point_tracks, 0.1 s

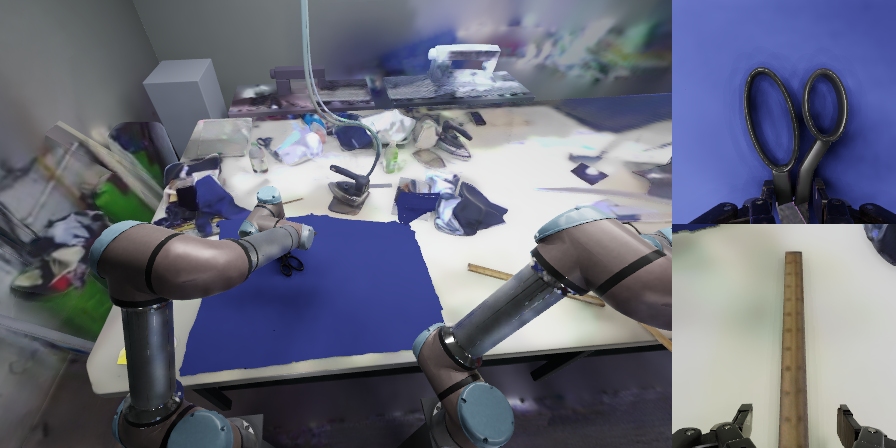R 770 190 1020, -42 48 77, 35 -69 63, 70. L -209 115 1181, 3 67 74, -85 40 -34, 34. Camera 969, -2 -67 -74
0: (598.4, 266.4, 0.928)
1: (561.7, 290.3, 0.992)
2: (558.3, 269.1, 1.049)
10: (278.5, 233.3, 1.093)
11: (277.3, 255.8, 1.172)
12: (289.8, 249.9, 1.190)

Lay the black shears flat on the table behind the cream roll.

0: (598.3, 266.4, 0.928)
1: (561.6, 290.3, 0.992)
2: (558.3, 269.1, 1.049)
10: (277.8, 230.3, 1.080)
11: (280.6, 251.4, 1.165)
12: (285.3, 249.2, 1.172)
